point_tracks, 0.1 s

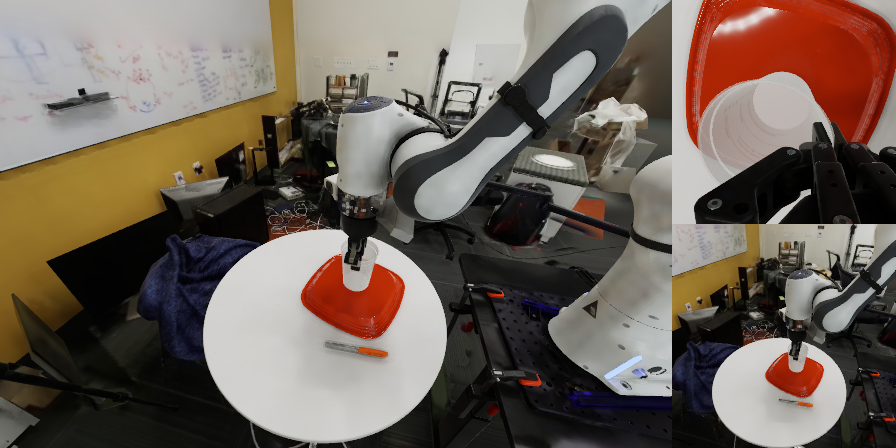R 46 93 572, 0 76 65, -28 62 -73, 5. Camera 539, 3 -82 -57
0: (359.1, 224.9, 0.495)
1: (357.2, 260.6, 0.582)
2: (354.8, 268.7, 0.563)

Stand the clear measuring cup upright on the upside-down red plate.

0: (358.0, 228.9, 0.500)
1: (356.2, 264.5, 0.585)
2: (354.3, 271.0, 0.571)
